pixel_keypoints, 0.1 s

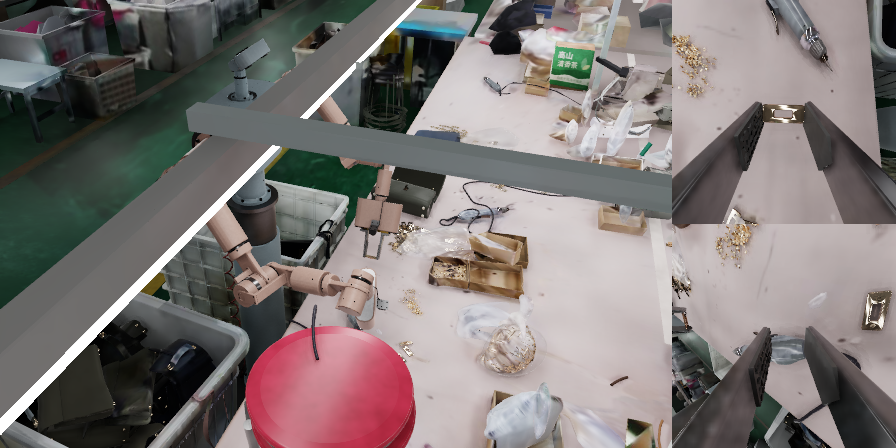R 98 263 1757, 10 41 91, -8 91 -40, 29. L 120 103 1990, -16 98 8, -95 -17 25, 38. Camera 1286, 0 -83 -56

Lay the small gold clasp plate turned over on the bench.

R533614500534628497533647497 L541493501529543505543547506
